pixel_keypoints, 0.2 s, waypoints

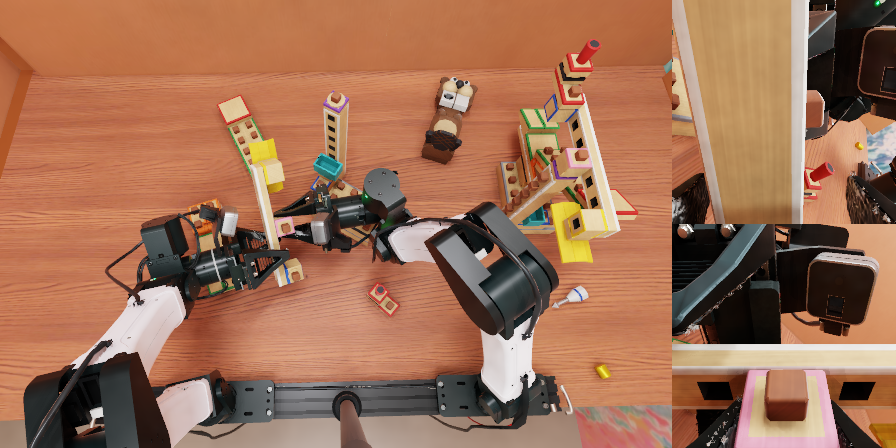R -94 -1 686, -98 17 -6, -13 -90 -40, 30. L -104 41 686, 93 -27 26, 34 36 -87, 69. Camera 796, 0 -34 -94

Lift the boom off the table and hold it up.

R513482500448507491447491509 L376571509449558509437528516
